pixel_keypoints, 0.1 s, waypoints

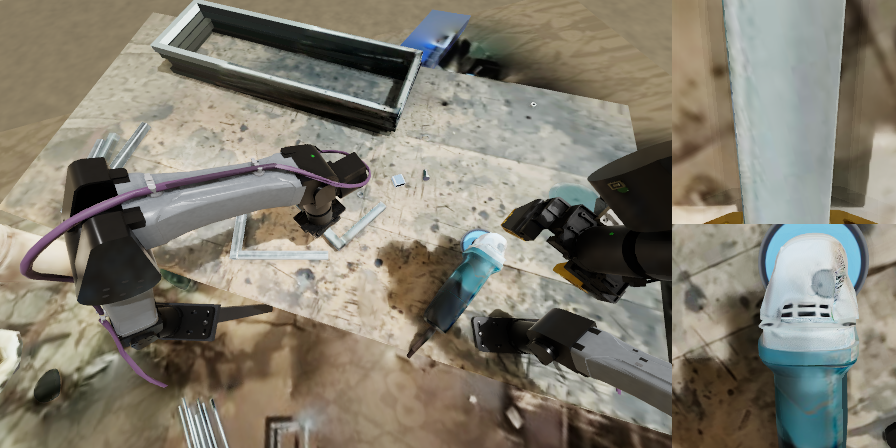R 329 37 350, 5 7 100, 74 66 -9, 92. L -35 6 554, 1 34 94, 74 -64 23, 19. Camera 549, -3 -33 -94

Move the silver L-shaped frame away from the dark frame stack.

R799539498671498499731571497 L483475514491499508485507517
